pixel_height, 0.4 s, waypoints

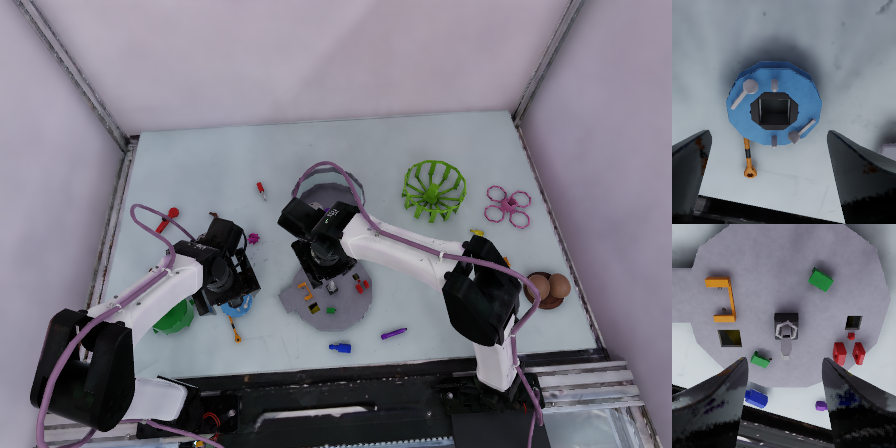R -26 832 342, -12 97 22, 87 0 49, 51. L -245 881 305, -12 97 21, 90 2 44, 84. Camera 923, -1 87 49, 100 1 0

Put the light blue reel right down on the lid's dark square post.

R329275091500500500501 L233297028503500499500
